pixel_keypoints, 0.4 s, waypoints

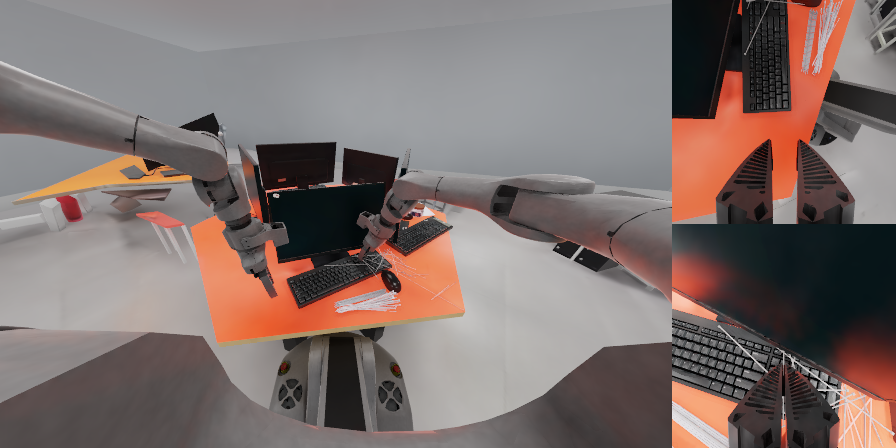R 112 148 822, -27 67 69, 71 -35 61, 1. L -199 195 579, 11 83 55, 45 45 -77, 45. Base. Camera 587, 1 -86 -50

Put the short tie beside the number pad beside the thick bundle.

R542525440529552450531550442 L423552500438608494434583506 B500500500
